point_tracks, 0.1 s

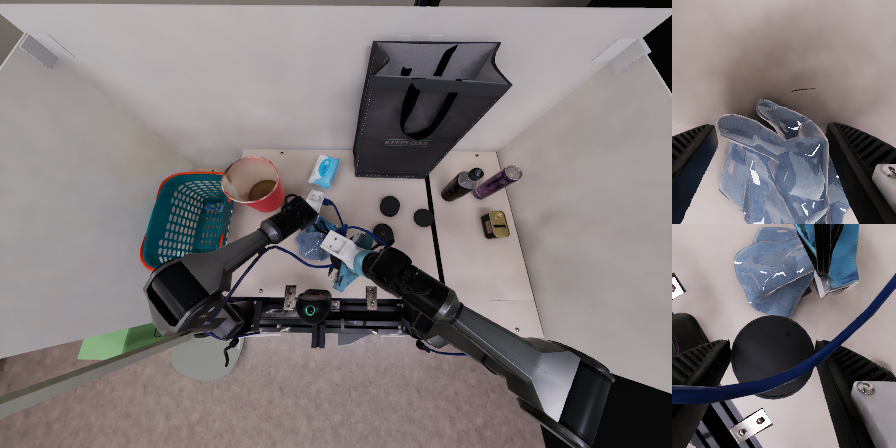R 18 96 554, -32 8 95, 54 -81 24, 73. L -78 7 689, 3 14 99, 96 28 -7, 93. Camera 690, 0 -28 -96
0: (359.9, 260.9, 0.441)
1: (333.6, 270.1, 0.543)
2: (350.4, 243.2, 0.566)
10: (309.1, 220.9, 0.570)
11: (329.6, 230.2, 0.685)
12: (300.2, 221.6, 0.693)

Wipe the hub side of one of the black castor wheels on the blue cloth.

0: (359.9, 260.9, 0.441)
1: (335.3, 267.4, 0.545)
2: (348.8, 245.8, 0.563)
10: (308.4, 221.0, 0.566)
11: (329.5, 230.3, 0.681)
12: (299.6, 221.7, 0.689)
